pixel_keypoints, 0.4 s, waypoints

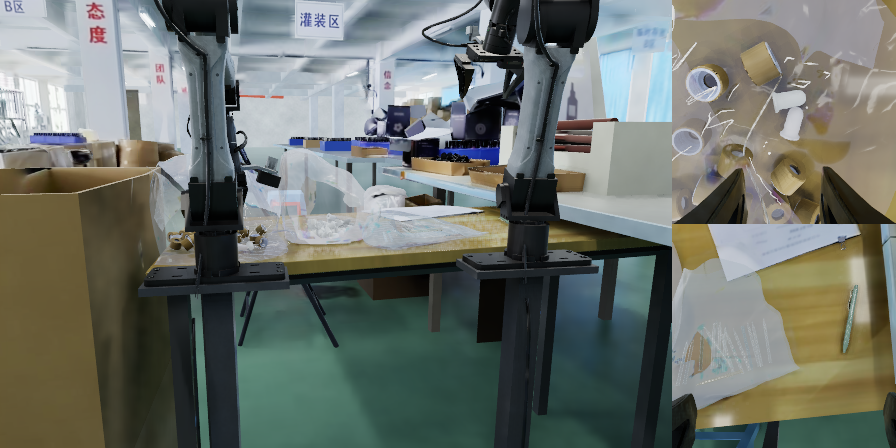R 317 -283 992, -8 78 63, 98 -4 17, 98. L -198 -11 902, 11 97 21, 25 18 -95, 40. Camera 220, 0 -98 -19

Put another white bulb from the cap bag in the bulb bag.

R664217500620303499673303500 L390405497401502492401494499
